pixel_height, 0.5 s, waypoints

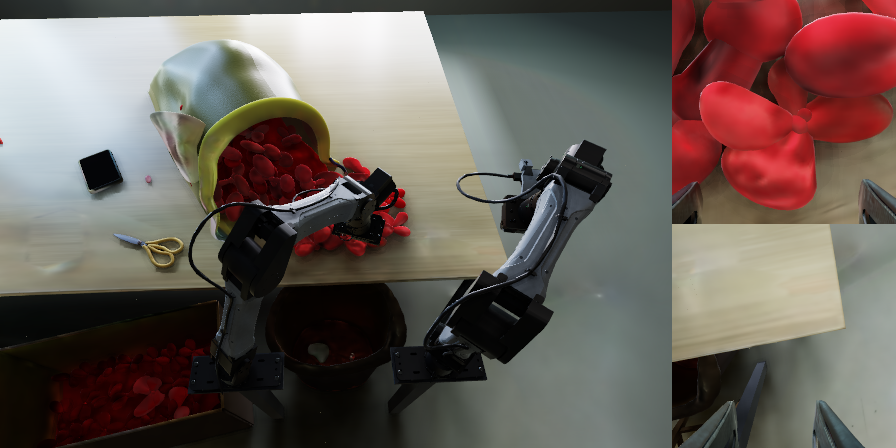R 376 646 425, 4 94 33, 99 1 -13, 38. L 63 816 506, 9 96 26, 96 -1 -28, 73. Camera 898, 0 83 55, 100 0 0

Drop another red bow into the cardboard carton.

R513225252500500500501 L355249015497499503501
